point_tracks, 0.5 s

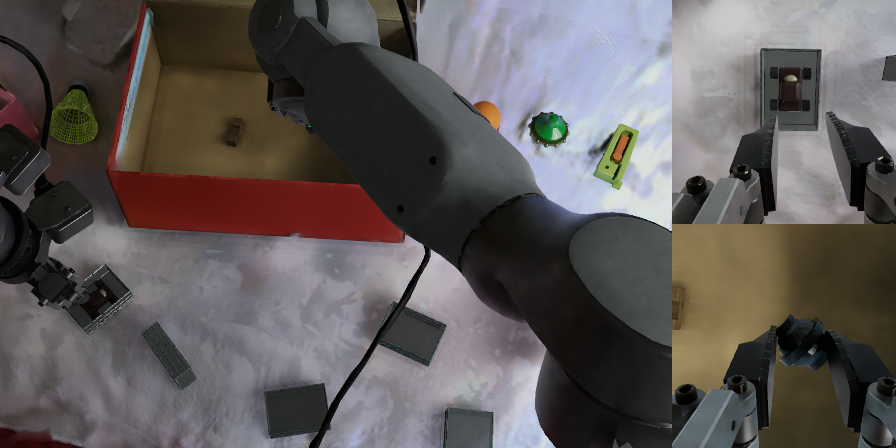R -21 -116 1013, 0 14 99, 100 7 -1, 29. L -267 65 936, 12 30 95, 75 60 -28, 26. Camera 975, 0 -42 -91
0: (314.2, 87.6, 0.895)
1: (294.9, 117.0, 1.014)
2: (339.6, 120.1, 1.013)
10: (20.3, 256.3, 0.823)
11: (87.8, 302.3, 0.930)
12: (57.3, 274.2, 0.943)

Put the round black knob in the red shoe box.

0: (317.9, 107.7, 0.943)
1: (304.9, 134.7, 1.063)
2: (338.2, 136.6, 1.062)
10: (20.0, 256.5, 0.822)
11: (87.5, 302.7, 0.929)
12: (56.8, 274.3, 0.942)
